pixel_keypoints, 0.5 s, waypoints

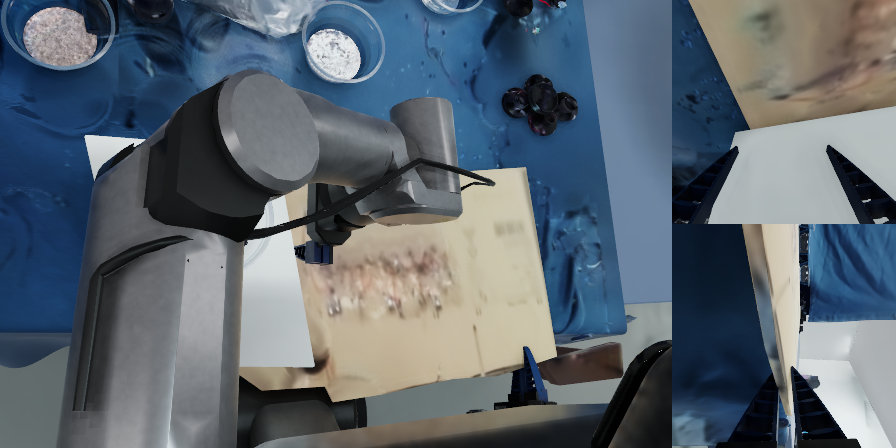R 323 225 941, 5 -93 37, 33 -34 -88, 12. L -60 -17 789, -52 15 84, 0 98 -18, 101. Camera 834, 31 -17 -94

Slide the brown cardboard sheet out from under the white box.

R706808508697700503705697515 L503458500459545500461422500
